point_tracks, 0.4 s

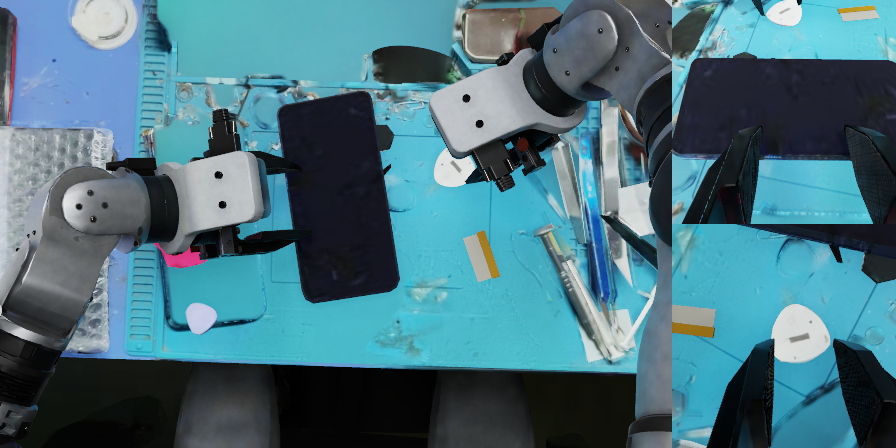R 105 -54 700, -45 39 80, -42 -89 20, 32. L -31 -17 684, 82 -6 57, 14 99 -9, 46. Camera 715, -2 -7 -100
0: (564.3, 79.5, 0.604)
1: (480.5, 185.8, 0.695)
2: (452.0, 130.1, 0.705)
10: (153.2, 210.4, 0.616)
11: (301.9, 243.2, 0.681)
12: (290.6, 161.3, 0.687)

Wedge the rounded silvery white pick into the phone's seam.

0: (523.0, 125.2, 0.578)
1: (448.2, 198.2, 0.685)
2: (434.1, 149.1, 0.690)
10: (157.2, 211.3, 0.625)
11: (303.5, 242.8, 0.690)
12: (292.2, 162.7, 0.696)
